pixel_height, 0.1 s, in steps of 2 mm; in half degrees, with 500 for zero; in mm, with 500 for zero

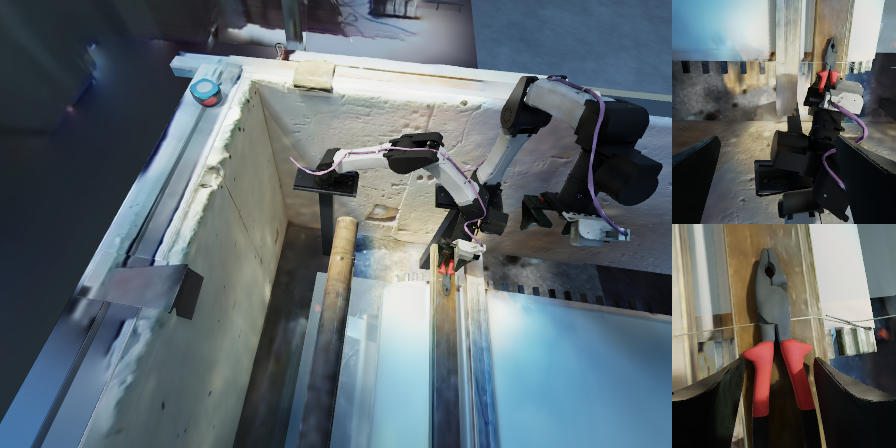R 370 963 373, -27 56 -78, -96 -8 27, 52. L 469 621 328, -5 89 -45, -99 1 13, 87. Camera 1549, 1 88 48, 100 -1 0

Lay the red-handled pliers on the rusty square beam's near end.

R447267293498501502459
